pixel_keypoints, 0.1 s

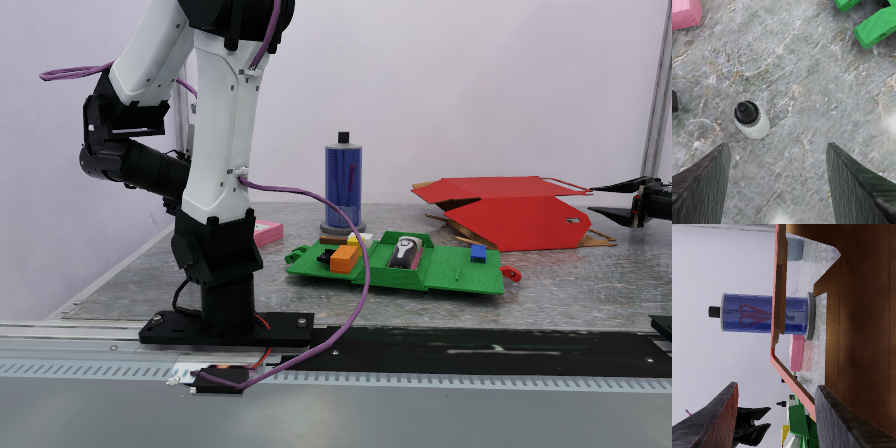R 525 -52 1017, -70 -19 69, 0 96 27, 36. L -183 -4 805, 58 25 78, 74 24 -63, 45. Camera 300, 0 -96 -26

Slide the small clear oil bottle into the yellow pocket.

R827477500 L318477500394507509369496502
